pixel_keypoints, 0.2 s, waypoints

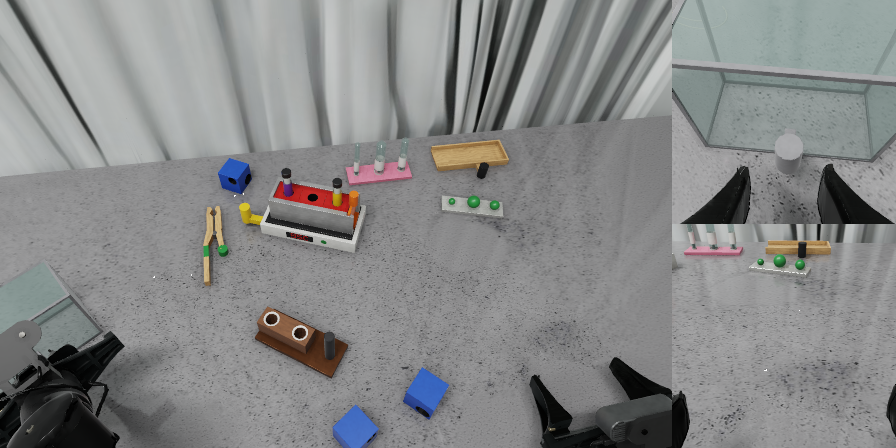R 307 193 609, -19 -61 77, 98 -18 10, 100. L -357 179 584, -62 -7 78, 65 -60 46, 35. Camera 657, 0 -60 -80

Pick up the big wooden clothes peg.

R806864500 L234748472249662488192723478
